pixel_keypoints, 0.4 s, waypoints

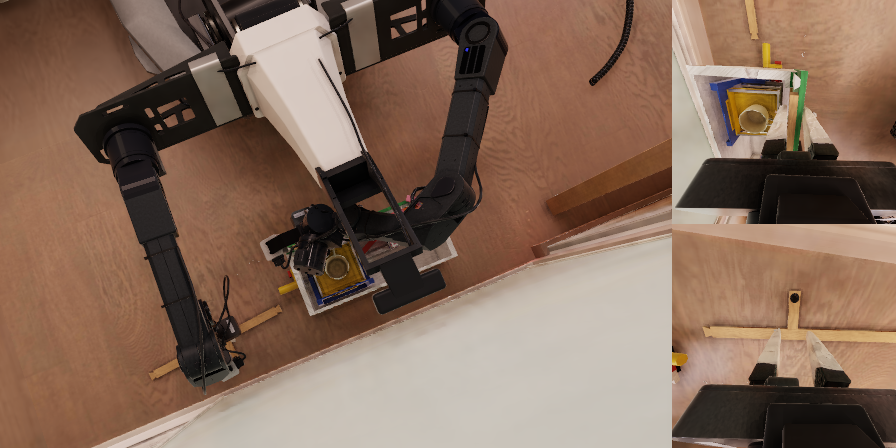R -266 281 1409, 12 37 92, -88 47 -7, 31. L -70 39 1294, -22 26 94, -39 -91 16, 16. Camera 1494, 0 -15 -99

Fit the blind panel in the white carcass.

R373661500399667500378685500 L478507509467520508470533510
